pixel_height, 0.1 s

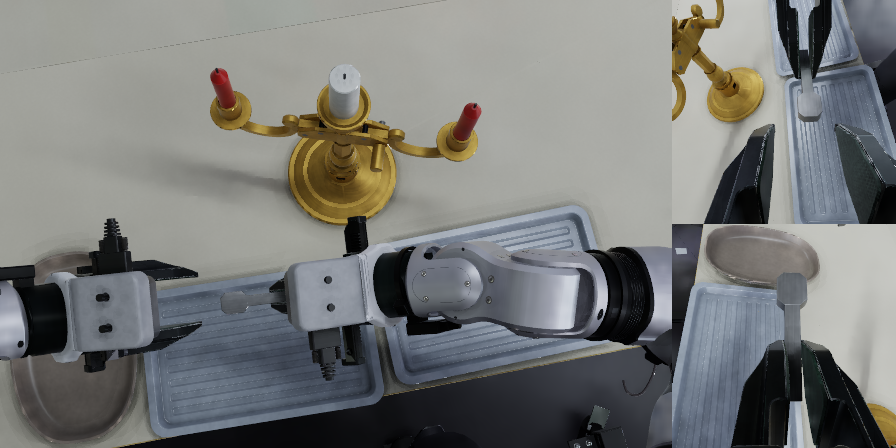R -44 679 98, -82 57 0, -12 -17 98, 9. L -118 644 89, 77 61 20, 10 19 -98, 35. Camera 822, 0 97 23, 100 0 0

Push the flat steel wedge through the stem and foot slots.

R281290149501501502491 L186301178500500500501
